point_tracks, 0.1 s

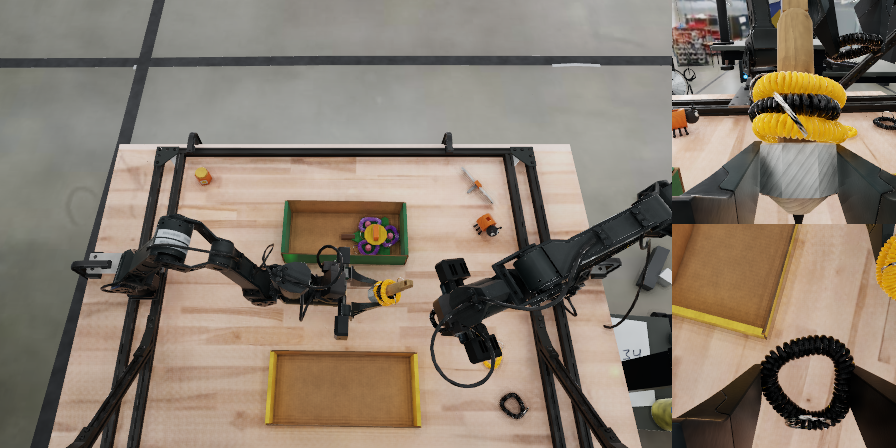R 206 186 875, -44 46 77, -26 -89 38, 43. L 88 147 949, 100 4 1, -3 91 -41, 36. Camera 1047, -1 -41 -91
0: (486.2, 299.8, 0.782)
1: (448.6, 336.6, 0.863)
2: (437.1, 304.8, 0.887)
10: (320.8, 292.1, 0.948)
11: (378.2, 307.5, 0.937)
12: (378.1, 281.5, 0.960)

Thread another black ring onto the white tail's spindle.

0: (484.7, 263.8, 0.748)
1: (429.0, 286.8, 0.828)
2: (427.9, 276.3, 0.837)
10: (320.8, 292.1, 0.948)
11: (378.2, 298.9, 0.945)
12: (378.2, 289.6, 0.953)
